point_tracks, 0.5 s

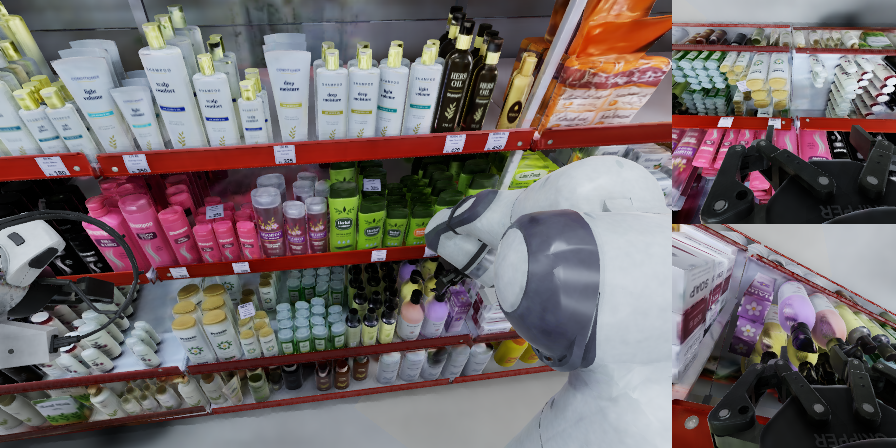R 298 164 916, -16 56 81, -85 34 -40, 54. L -426 131 577, -4 35 93, -99 10 -8, 88. Camera 982, 0 -74 -67
0: (468.8, 264.6, 0.818)
1: (457.4, 279.8, 0.930)
2: (437.4, 291.2, 0.901)
10: (25.7, 289.6, 0.465)
11: (48.9, 305.9, 0.573)
12: (116.5, 298.2, 0.582)

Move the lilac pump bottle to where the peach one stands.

0: (458.8, 274.2, 0.862)
1: (449.8, 287.9, 0.974)
2: (430.8, 299.4, 0.945)
10: (68.2, 289.9, 0.486)
11: (85.1, 303.7, 0.596)
12: (148.7, 298.7, 0.602)
